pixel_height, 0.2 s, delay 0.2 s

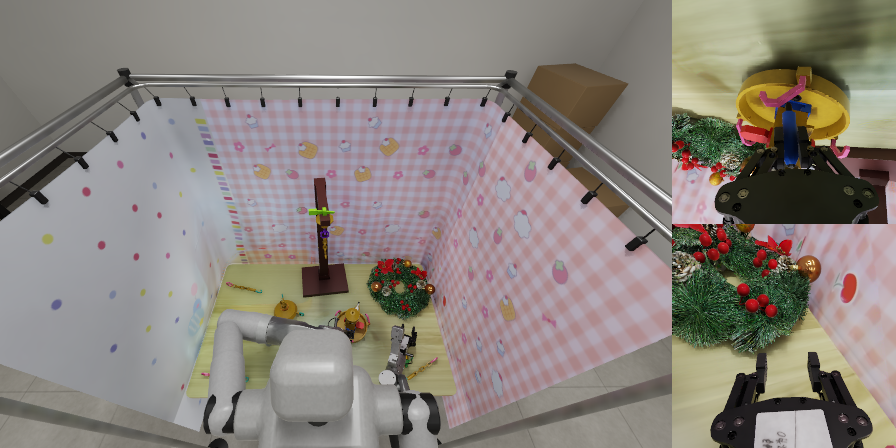R 305 1094 442, 46 23 86, 87 -33 -38, 38. L 54 1090 427, 31 86 40, -94 22 27, 12. Camera 1173, 1 72 69, 100 -1 0

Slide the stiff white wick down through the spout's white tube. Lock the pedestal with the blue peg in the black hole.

R410345062502499512501 L348332085510509514488
